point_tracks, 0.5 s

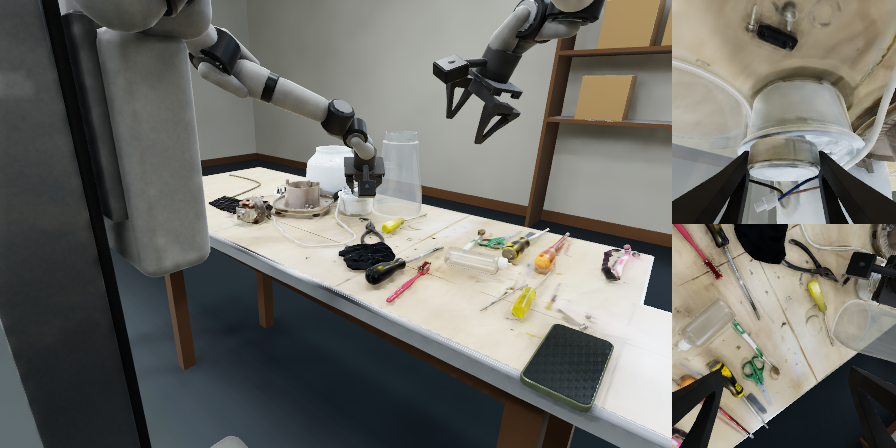R 234 -179 699, -27 74 61, -34 -67 66, 89. L 70 -93 1054, -2 65 76, -100 0 -3, 46. Camera 337, 0 -94 -34
0: (500.6, 58.1, 0.625)
1: (483.5, 140.8, 0.663)
2: (449.4, 110.7, 0.735)
10: (365.1, 155.7, 0.962)
11: (349.7, 190.1, 1.053)
12: (373.9, 190.0, 1.055)

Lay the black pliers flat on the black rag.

0: (500.6, 58.1, 0.625)
1: (483.8, 140.9, 0.662)
2: (449.3, 110.5, 0.735)
10: (365.0, 153.0, 0.956)
11: (346.8, 187.8, 1.046)
12: (376.6, 187.8, 1.049)
